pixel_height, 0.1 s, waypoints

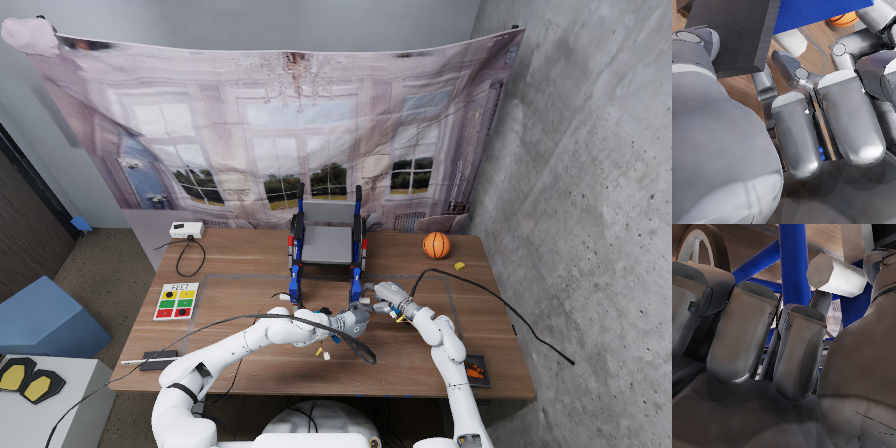R 135 1068 614, -55 82 15, 4 20 -98, 30, tips -55 -136 234, -51 -174 234, -25 -138 135, -4 -141 131, 14 -147 123. L 88 1068 570, -1 47 88, 100 0 1, 30, tips -62 142 220, -61 183 221, -30 148 124, -9 149 120, 11 155 112. Camera 1244, 3 74 67, 100 -3 0

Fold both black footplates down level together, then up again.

R365300175500501500503t500499500i500501500m500500500 L351312178499501501502
